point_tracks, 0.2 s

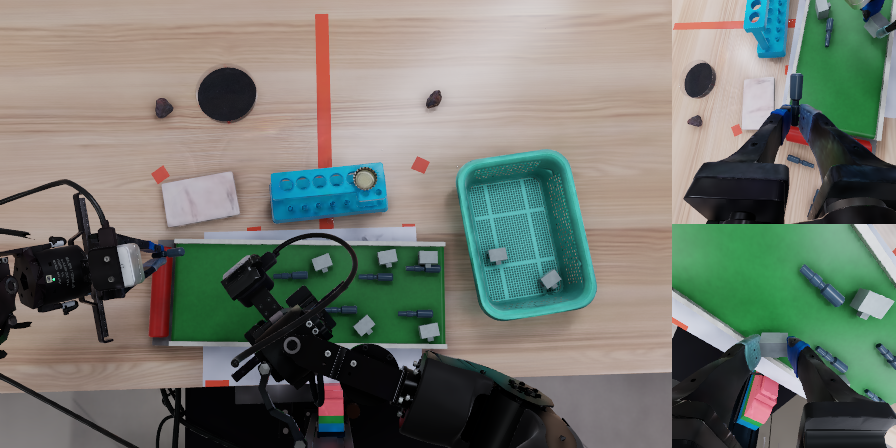R -61 127 788, -11 5 99, 76 -64 11, 23. L -214 38 729, 68 -14 72, 16 99 4, 7. Camera 856, 1 -17 -99
0: (291.9, 335.4, 0.669)
1: (275.4, 334.0, 0.786)
2: (301.4, 311.9, 0.791)
10: (53.1, 275.8, 0.642)
11: (157.2, 267.0, 0.730)
12: (153.3, 244.5, 0.729)

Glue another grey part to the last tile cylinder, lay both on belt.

0: (292.0, 336.0, 0.677)
1: (278.6, 332.5, 0.794)
2: (298.3, 315.9, 0.798)
10: (53.3, 275.8, 0.642)
11: (156.8, 264.0, 0.730)
12: (154.0, 247.4, 0.729)
